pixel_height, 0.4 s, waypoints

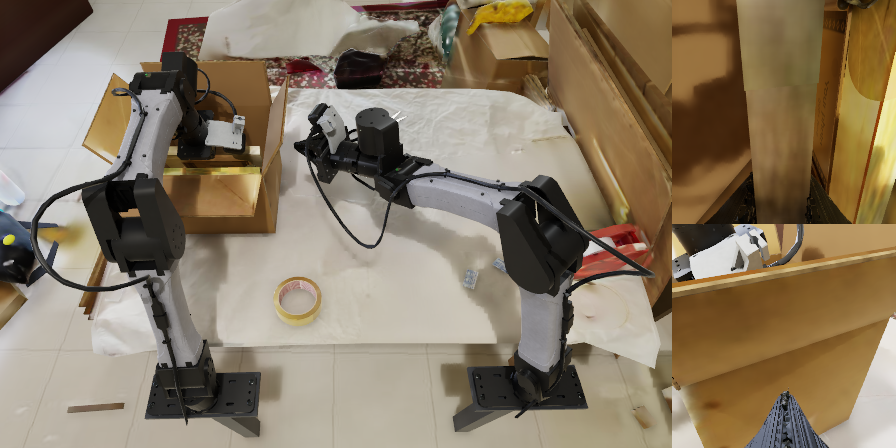R -80 604 579, -87 21 45, 46 1 89, 0. L -287 663 624, 0 94 34, 0 34 -94, 20. Camera 844, -1 84 55, 100 1 0

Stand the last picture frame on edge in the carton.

R300147240500500500500 L210158167507501501480
